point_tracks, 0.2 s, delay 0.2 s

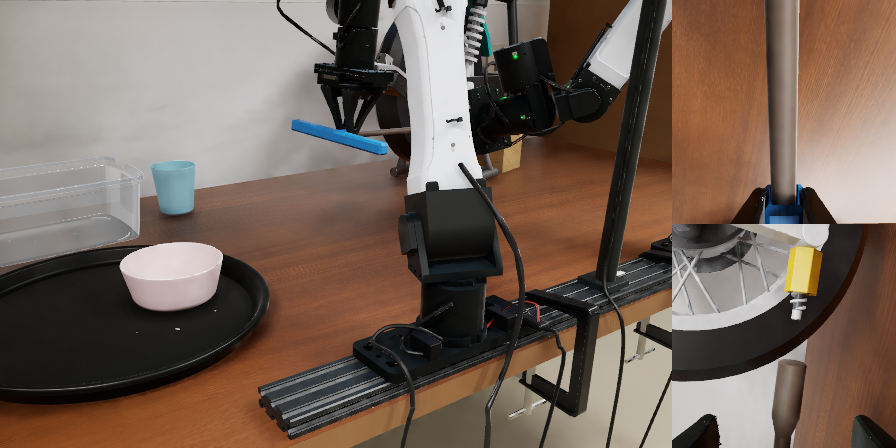R 202 -169 1045, -45 -6 89, 20 96 17, 53. L 18 -139 914, -9 94 32, 73 28 -62, 15. Camera 329, -1 -95 -31
0: (505.7, 117.1, 0.938)
1: (452.7, 101.7, 1.039)
2: (460.1, 145.0, 1.051)
10: (356.6, 44.8, 0.876)
11: (357.1, 131.6, 0.903)
12: (339.3, 127.1, 0.925)

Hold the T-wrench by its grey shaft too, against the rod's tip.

0: (494.5, 122.3, 0.932)
1: (448.7, 104.5, 1.037)
2: (451.0, 148.0, 1.047)
10: (358.1, 39.7, 0.874)
11: (353.9, 125.6, 0.909)
12: (343.8, 122.9, 0.921)
